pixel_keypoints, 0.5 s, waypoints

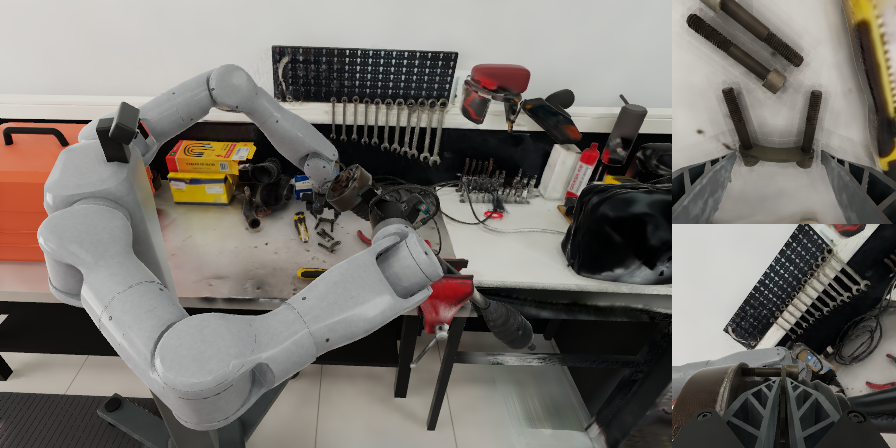R 89 -60 845, -5 -52 85, 62 66 44, 3. L -32 -23 1363, 5 63 78, -98 -13 17, 61. Camera 808, 0 -81 -59

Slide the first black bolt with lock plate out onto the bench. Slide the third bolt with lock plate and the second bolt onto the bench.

R558511512546460512551469509 L486436488477475485499479486
